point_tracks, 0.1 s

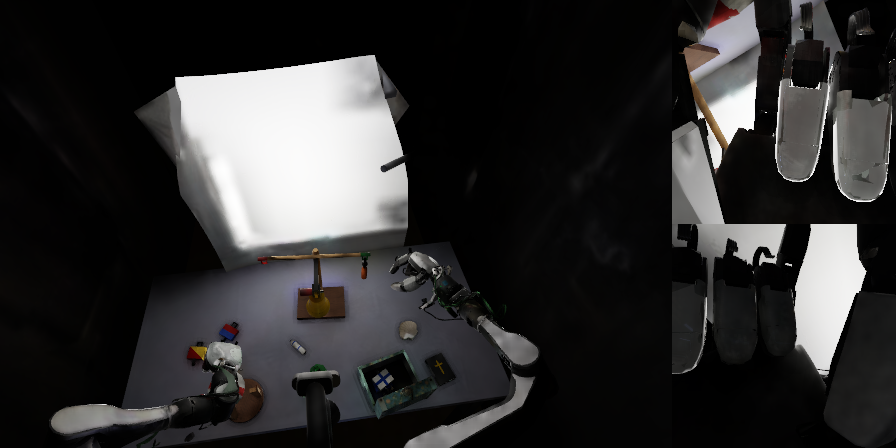R 188 175 1146, -98 10 17, -5 74 -67, 38, tips 43 99 67, 46 35 74, 27 72 3, 40 72 -13, 54 69 -27. L -322 439 1030, 1 65 76, -34 -71 61, 24, tips 30 -88 66, 28 -37 69, 28 -67 7, 43 -64 -4, 59 -60 -15. Camera 1175, -3 -65 -76
0: (432.7, 275.6, 1.125)
1: (393.9, 270.8, 1.166)
2: (395.1, 286.0, 1.126)
3: (0.043, 0.099, 0.067)
4: (0.046, 0.035, 0.074)
5: (0.027, 0.072, 0.003)
6: (0.040, 0.072, -0.013)
7: (0.054, 0.069, -0.027)
10: (213.5, 360.9, 0.939)
11: (223.8, 368.5, 1.043)
12: (226.1, 383.2, 1.016)
13: (0.030, -0.088, 0.066)
14: (0.028, -0.037, 0.069)
15: (0.028, -0.067, 0.007)
16: (0.043, -0.064, -0.004)
17: (0.059, -0.060, -0.015)

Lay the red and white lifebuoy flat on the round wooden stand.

0: (432.7, 275.6, 1.125)
1: (393.8, 270.1, 1.168)
2: (395.1, 286.7, 1.125)
10: (218.1, 360.9, 0.943)
11: (229.1, 372.7, 1.039)
12: (230.0, 379.5, 1.027)
